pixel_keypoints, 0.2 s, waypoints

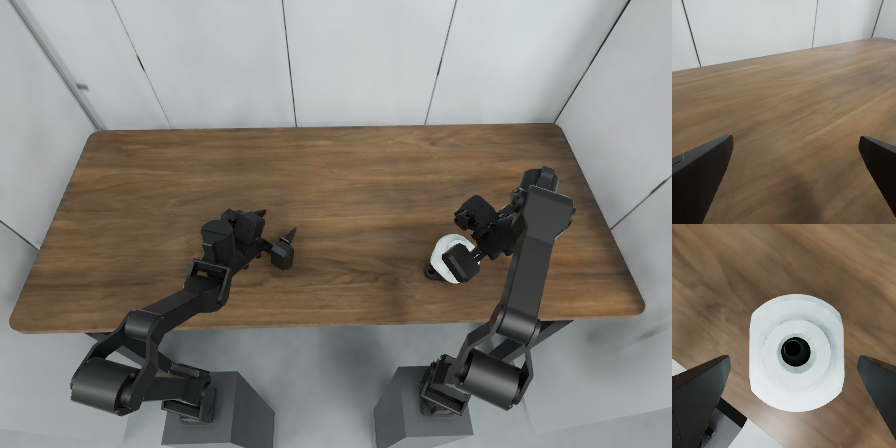R 261 53 796, -26 26 93, 78 -51 36, 85. L -135 -3 907, 54 -52 66, 83 47 -30, 86. Camera 819, 0 -54 -84

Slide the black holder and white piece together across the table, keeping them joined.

R665514451607558460642506460 L406542500459513501425483499
